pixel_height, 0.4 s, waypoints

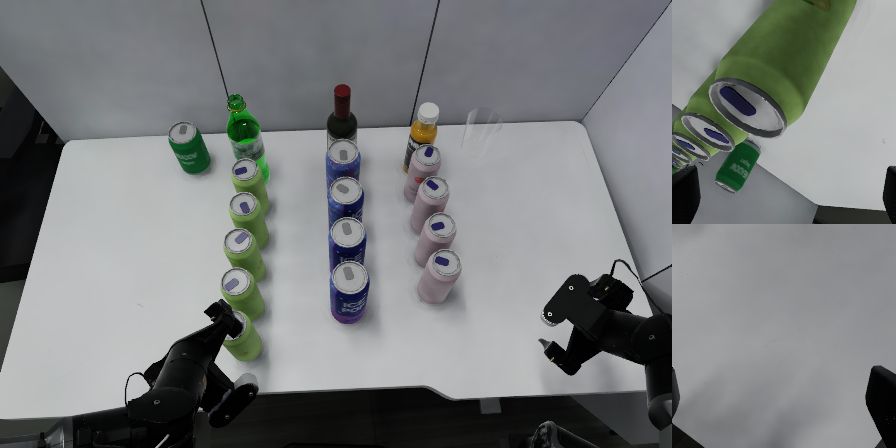R 360 723 208, -6 90 42, 64 -30 71, 99. L -205 696 180, -11 74 67, -72 40 -57, 99. Camera 870, 0 89 46, 100 0 0

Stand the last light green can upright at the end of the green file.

R567318147500500500501 L174322173498459487501
